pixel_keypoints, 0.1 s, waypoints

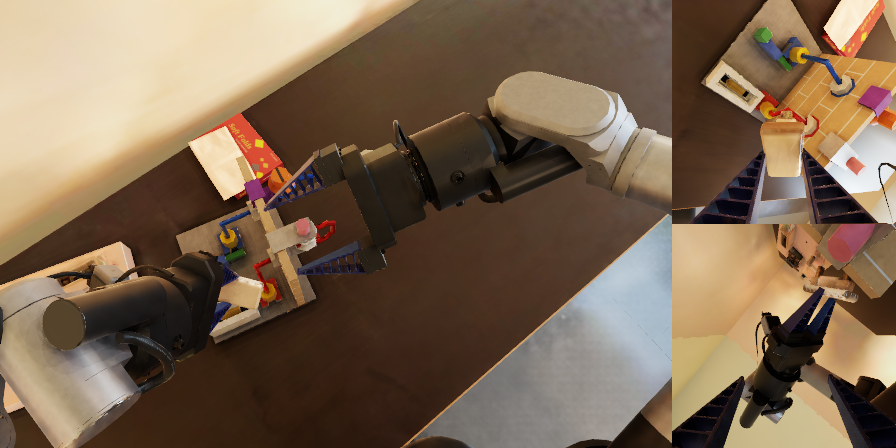R -52 15 545, -92 38 11, 39 83 40, 84. L -140 86 640, 21 -7 97, 27 -95 -13, 36. Camera 810, 0 -35 -94

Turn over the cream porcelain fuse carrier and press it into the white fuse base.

R554458501433458499474577502 L345625563389601559390623545
